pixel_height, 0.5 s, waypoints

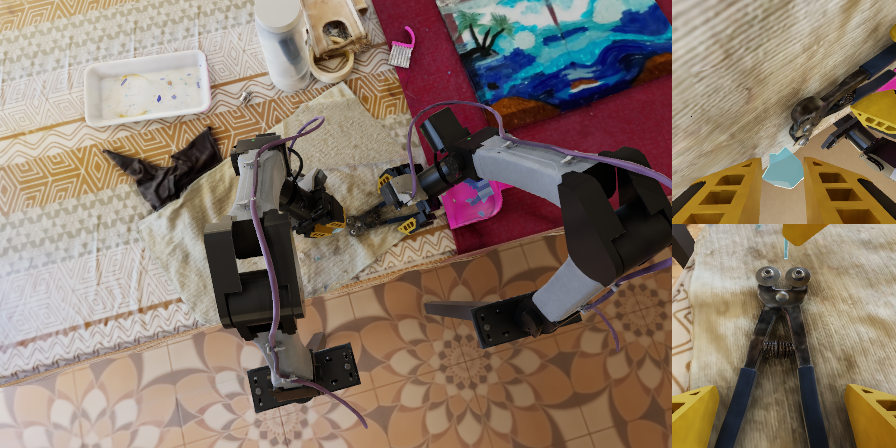R 118 786 185, -66 68 -33, -44 1 90, 80. L -2 766 143, 65 71 -27, 75 -57 34, 23. Camera 802, 0 98 19, 100 0 0

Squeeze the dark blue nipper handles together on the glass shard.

R393208017500500500499 L338225033500503499494
